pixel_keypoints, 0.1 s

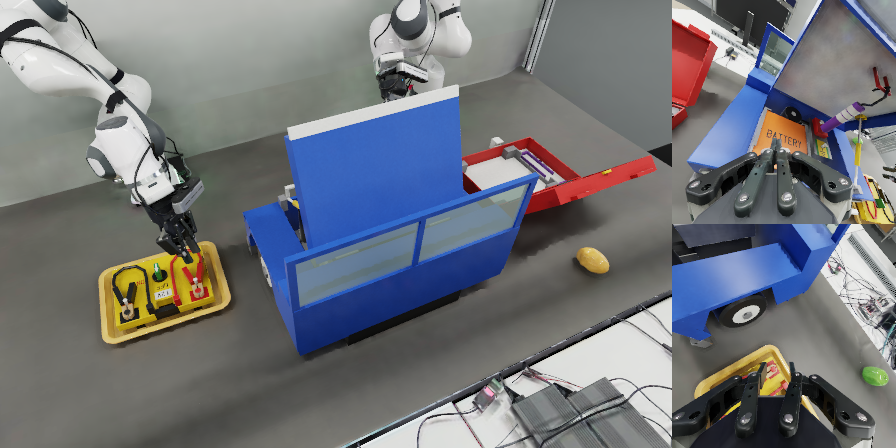R -356 74 1141, 34 83 45, -16 51 -84, 37. L 182 -257 1316, 14 97 -19, -74 -2 -67, 0. Camera 1077, 0 -70 -71

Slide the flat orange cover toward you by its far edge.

R327503492355548503348573499 L562310484568372501570372496
